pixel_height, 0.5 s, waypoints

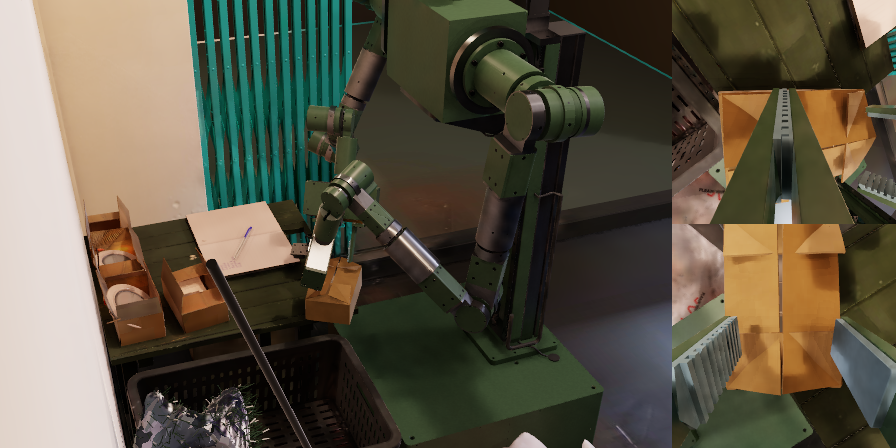R 1 1031 1581, -9 90 -42, -97 0 22, 54. L -48 1032 1506, -16 88 45, 19 -42 89, 0. Base. Camera 1128, 0 52 86, 100 0 0

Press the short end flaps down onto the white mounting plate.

R336262081500500500499 L313278080501499499500 B500500500
